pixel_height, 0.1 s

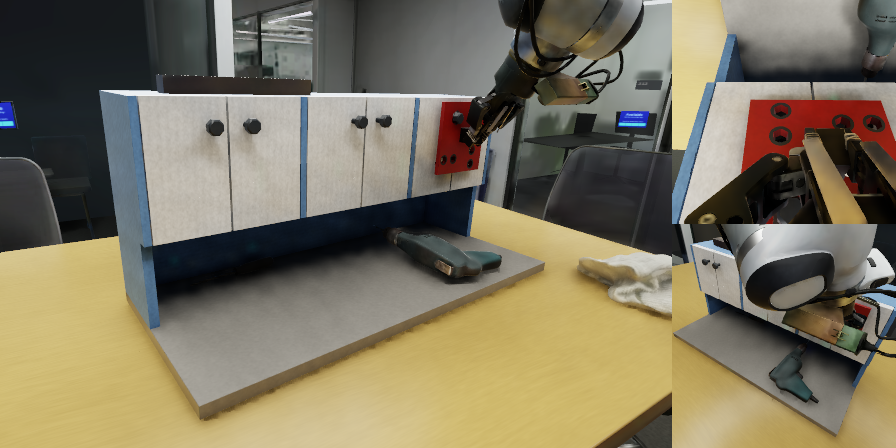R 268 98 845, -33 84 43, -80 0 -60, 21. Camera 360, 1 31 95, 100 -3 0

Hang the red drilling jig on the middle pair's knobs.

R478139262500500500479
